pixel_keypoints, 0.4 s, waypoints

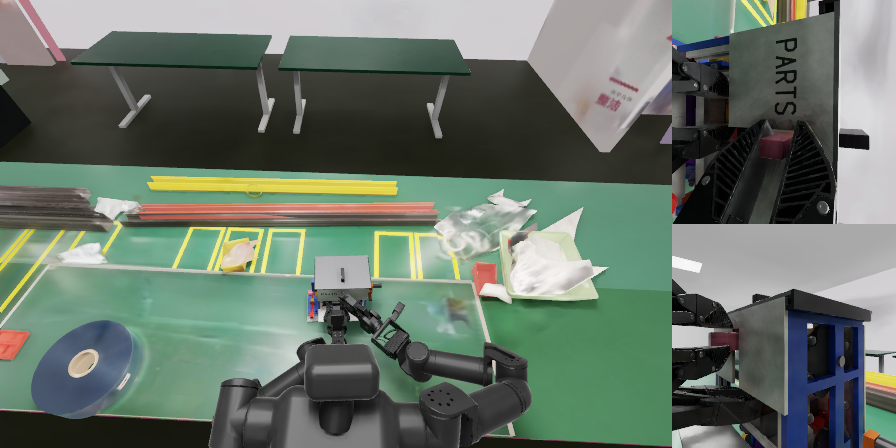R 25 278 1170, -73 -53 43, -1 64 77, 22. L 0 297 1273, -3 -59 81, 100 -2 2, 32. Camera 1324, 1 -64 -77

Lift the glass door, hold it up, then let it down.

R531643500507608504506614496 L501647504504610504496611505
